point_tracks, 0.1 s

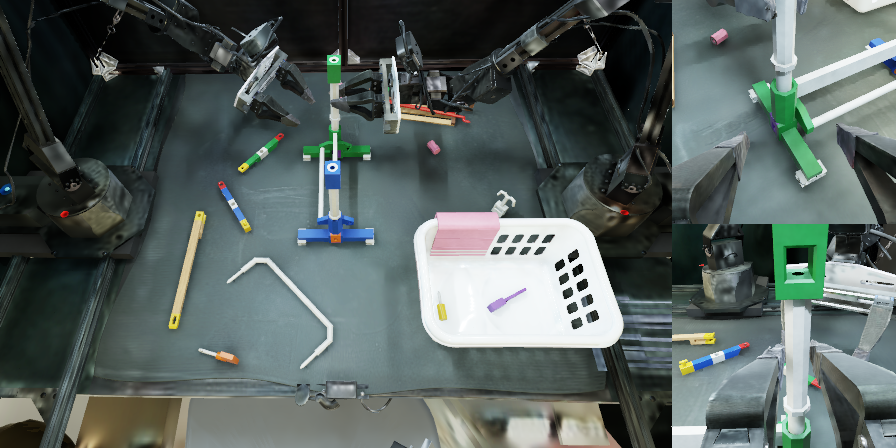R 0 -226 721, -100 1 0, -1 -87 49, 14. L -66 -222 784, 83 53 14, -42 78 -47, 59. Camera 674, -2 -50 -87
0: (402.7, 97.5, 0.721)
1: (336.0, 105.1, 0.713)
2: (335.8, 91.3, 0.730)
10: (249.1, 74.6, 0.768)
11: (292.7, 123.8, 0.766)
12: (311.3, 97.8, 0.803)

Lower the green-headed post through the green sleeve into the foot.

0: (402.6, 98.5, 0.724)
1: (336.0, 103.3, 0.720)
2: (336.0, 95.3, 0.730)
10: (249.1, 74.6, 0.768)
11: (292.6, 123.8, 0.766)
12: (311.3, 97.7, 0.803)
